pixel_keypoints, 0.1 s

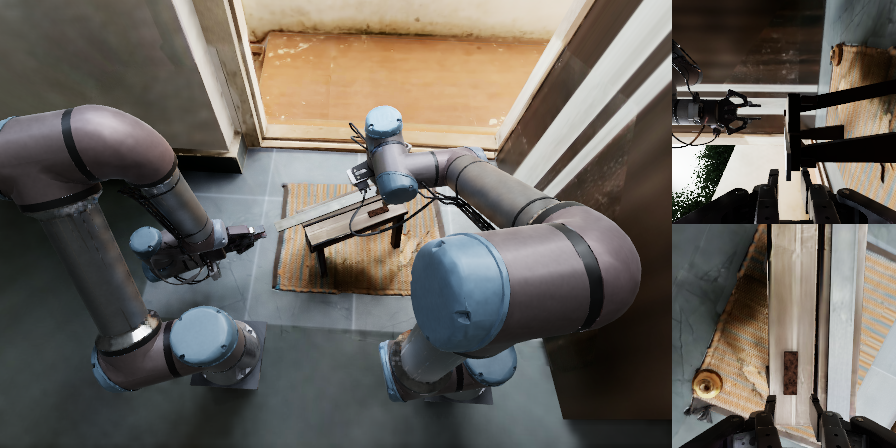R 132 -78 1018, 12 42 90, -38 -82 43, 34. L -217 23 1058, 92 -33 19, -1 47 88, 23. Camera 1153, 1 -47 -88

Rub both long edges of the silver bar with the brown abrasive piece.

R547422498550467500544448497 L385533501428518504424506497
